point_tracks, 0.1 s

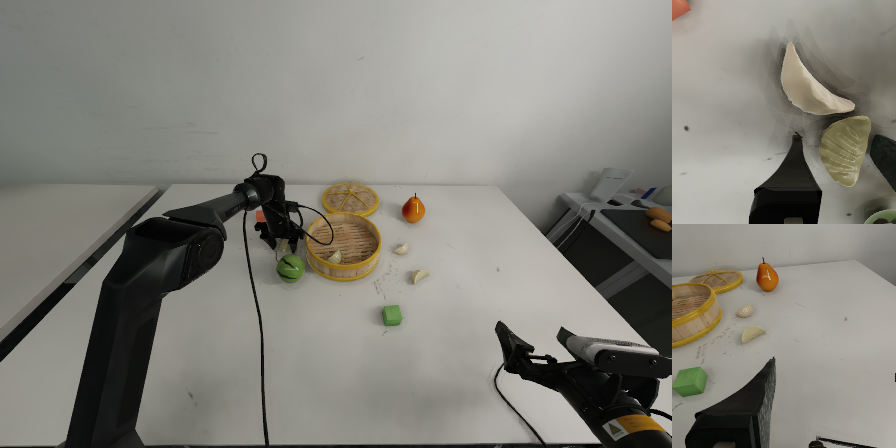R 337 187 383, 5 -34 94, 99 10 -2, 100. L -158 67 685, 0 71 70, 97 16 -16, 59. Camera 529, 2 -74 -68
0: (611.3, 414.0, 0.271)
1: (498.7, 330.0, 0.384)
2: (569.9, 337.9, 0.382)
10: (276.8, 217.4, 0.601)
11: (296.3, 248.6, 0.679)
12: (272.0, 243.9, 0.692)

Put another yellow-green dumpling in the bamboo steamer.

10: (277.1, 216.9, 0.601)
11: (296.9, 247.6, 0.680)
12: (272.1, 243.0, 0.693)
